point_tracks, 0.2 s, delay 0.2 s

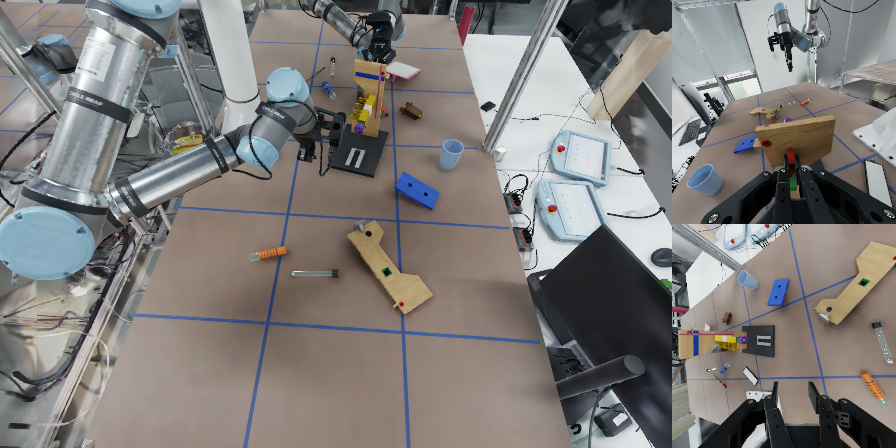R -58 -212 962, 12 16 98, -25 96 -13, 49. L 144 -561 1282, -20 98 -9, -94 -16 31, 11. Camera 1008, 0 -58 -82
0: (306.3, 129.1, 0.844)
1: (318.2, 136.1, 0.966)
2: (311.9, 159.3, 0.958)
10: (381.0, 42.2, 1.293)
11: (370.9, 72.2, 1.287)
12: (379.1, 72.4, 1.278)

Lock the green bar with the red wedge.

0: (306.3, 129.1, 0.844)
1: (318.2, 136.1, 0.966)
2: (311.9, 159.1, 0.958)
10: (381.0, 41.5, 1.293)
11: (372.4, 71.6, 1.285)
12: (377.7, 71.7, 1.279)
